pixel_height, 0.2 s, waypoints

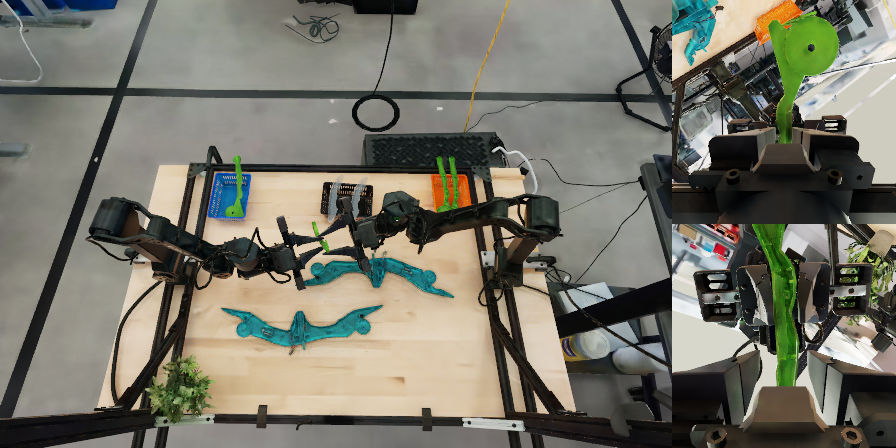R -21 791 310, -94 2 -33, 29 49 -82, 37. L -33 825 325, 95 0 32, -27 -53 80, 15. Camera 1035, 1 91 42, 100 -1 0

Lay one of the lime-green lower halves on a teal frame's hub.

R325244243500500500463 L320243210500500500485
